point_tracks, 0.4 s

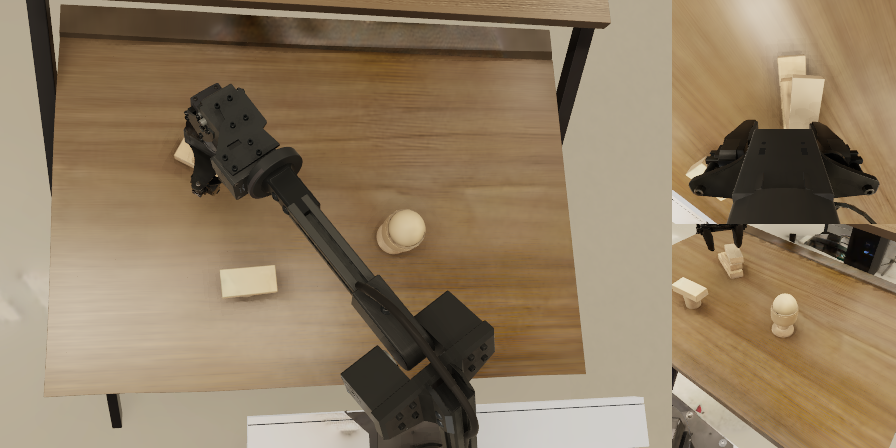R -122 -65 722, -18 19 96, 48 -84 26, 45. Camera 777, 19 -19 -96
0: (225.1, 126.1, 0.606)
1: (206.4, 188.2, 0.713)
2: (238.3, 139.0, 0.730)

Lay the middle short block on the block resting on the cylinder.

0: (225.3, 105.5, 0.612)
1: (205.3, 169.8, 0.719)
2: (239.9, 122.3, 0.737)
